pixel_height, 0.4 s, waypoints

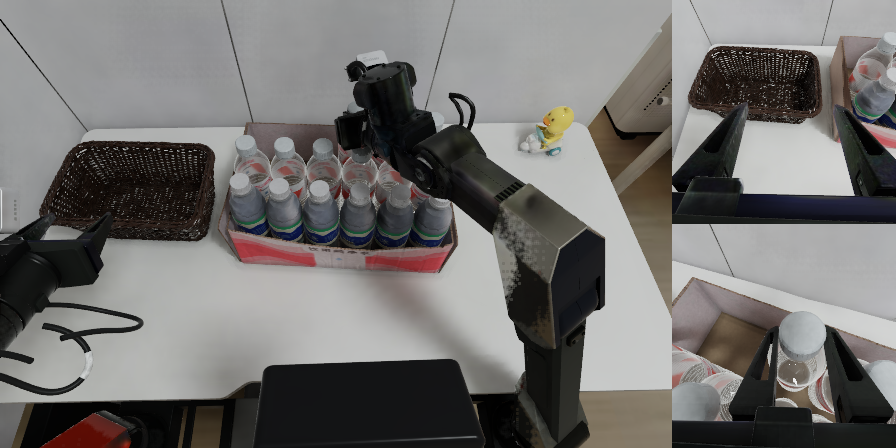R 35 479 485, -29 48 83, 95 0 33, 32. L -311 410 239, -1 42 91, 100 -1 1, 65. Camera 708, 0 87 49, 100 0 0

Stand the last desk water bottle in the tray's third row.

R359106248509499505468 L077220297500500500501
